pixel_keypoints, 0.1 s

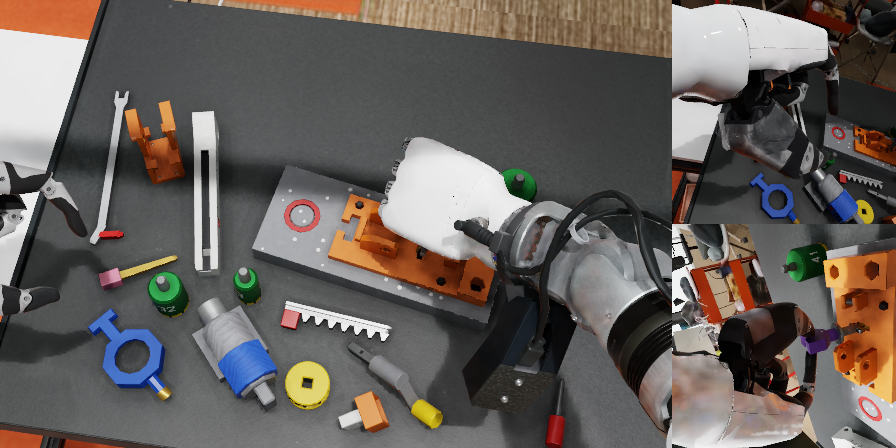R 88 -9 746, 15 -3 99, -94 -32 13, 11, tips 10 90 181, 0 117 180, -11 82 116, -28 85 117, -46 87 119. L -193 25 590, 75 38 54, -36 92 -16, 40, tips 6 -73 186, -4 -131 182, -16 -84 118, -33 -83 117, -51 -87 118. Camera 765, 0 -41 -91

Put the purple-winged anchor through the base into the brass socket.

R591490502606490503585479501i500500500 L099451500212608501245499499t500500500i500500500m500500500
